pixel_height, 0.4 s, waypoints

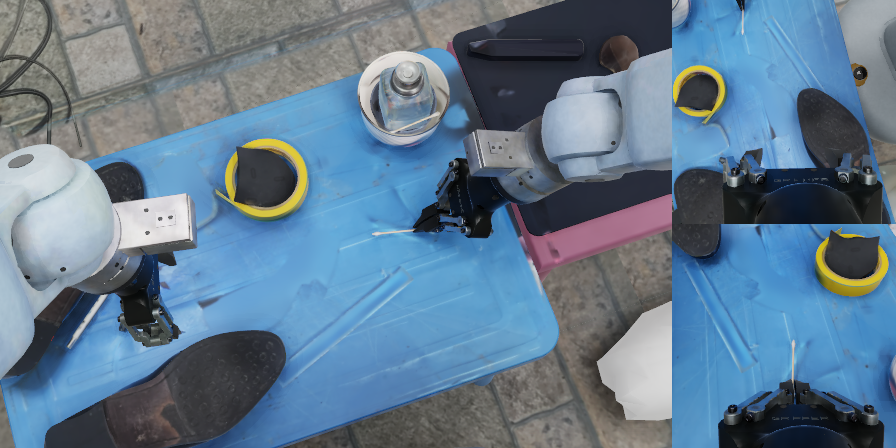R 98 1186 357, -50 86 -7, -14 0 99, 3. L -162 1019 234, 17 99 2, 12 0 -99, 70. Camera 1196, 0 96 29, 100 0 0

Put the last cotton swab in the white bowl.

R422212058503495497497 L174297177
